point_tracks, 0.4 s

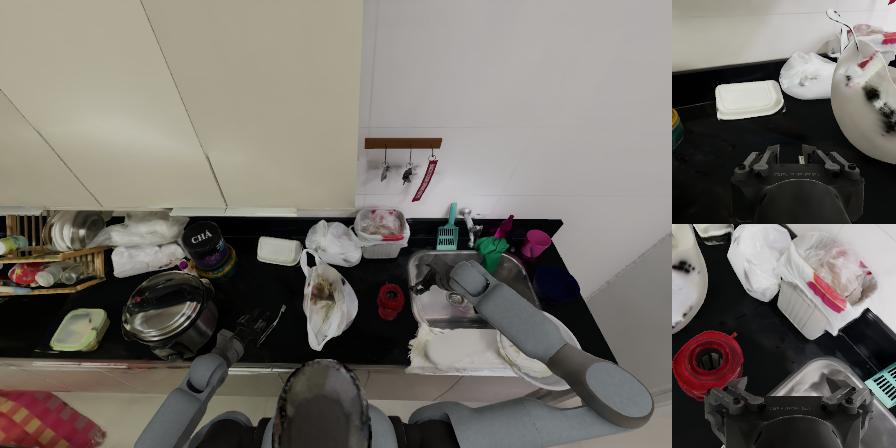R 296 189 1124, -22 12 97, 65 -72 24, 102. L -262 317 1129, 34 -37 87, 93 30 -23, 32. Camera 1164, -2 -65 -76
0: (434.4, 277.4, 1.008)
1: (407.0, 288.6, 1.109)
2: (426.7, 263.4, 1.138)
10: (245.1, 332.2, 1.025)
11: (270.7, 312.9, 1.123)
12: (258.5, 307.8, 1.135)

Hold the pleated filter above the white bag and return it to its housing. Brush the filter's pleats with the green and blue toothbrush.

0: (424.7, 279.6, 0.991)
1: (403.2, 297.9, 1.086)
2: (417.1, 268.2, 1.124)
10: (244.2, 342.3, 1.016)
11: (271.0, 324.6, 1.115)
12: (259.3, 318.6, 1.128)
